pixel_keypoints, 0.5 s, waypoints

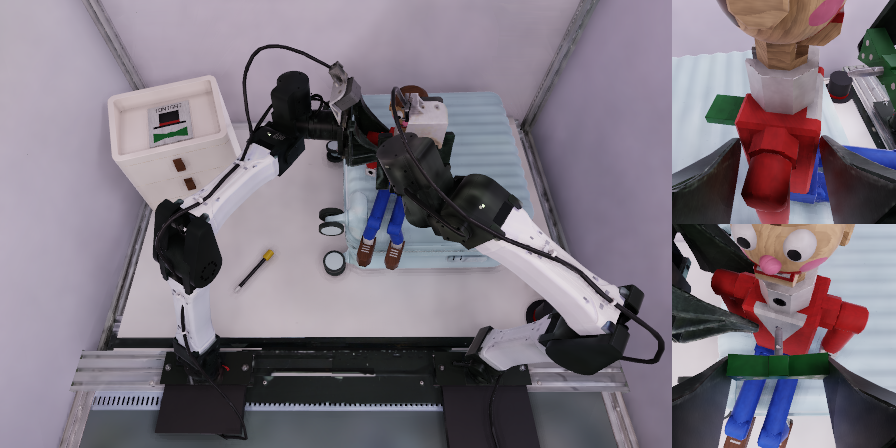R 125 -110 726, 1 -63 78, 100 -2 -3, 65. L 97 -160 807, 99 9 -8, -12 84 -52, 57. Camera 971, -4 -52 -85

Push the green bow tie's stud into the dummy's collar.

R579467500557409499583407501 L488387485549388515547368488
